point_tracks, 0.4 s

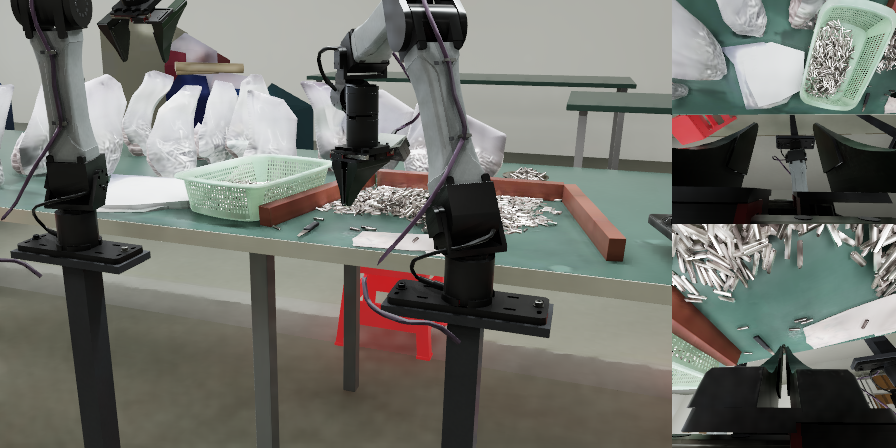R 23 -46 1169, 1 97 26, 75 17 -64, 4. L -359 -321 1240, 15 72 67, 94 11 -34, 87. Camera 340, 0 -96 -28
0: (349.2, 130.3, 1.138)
1: (344.0, 197.1, 1.177)
2: (354.4, 199.1, 1.161)
10: (121.3, -8.0, 1.159)
11: (169.4, 53.9, 1.222)
12: (121.7, 52.5, 1.258)

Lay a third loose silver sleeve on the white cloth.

0: (385.0, 144.0, 1.066)
1: (376.1, 213.6, 1.108)
2: (388.0, 214.2, 1.106)
10: (121.3, -8.1, 1.159)
11: (169.4, 53.9, 1.222)
12: (121.7, 52.5, 1.258)
